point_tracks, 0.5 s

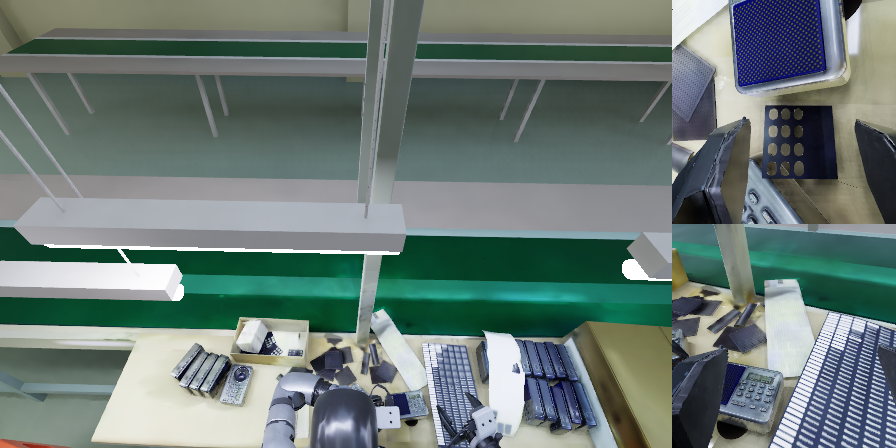R 299 453 838, -37 -46 81, 92 -25 29, 80. L 124 527 927, 52 33 79, 3 92 -39, 55. Camera 1073, 0 -69 -72
0: (489.4, 450.3, 0.741)
1: (437.5, 410.6, 0.823)
2: (469.9, 394.7, 0.852)
10: (360.5, 417.7, 0.832)
11: (381.2, 427.3, 0.912)
12: (379.1, 396.8, 0.941)

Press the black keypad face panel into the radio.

0: (489.5, 450.3, 0.741)
1: (437.6, 410.6, 0.823)
2: (469.9, 394.7, 0.852)
10: (360.1, 417.4, 0.834)
11: (380.5, 427.1, 0.914)
12: (378.5, 396.8, 0.944)
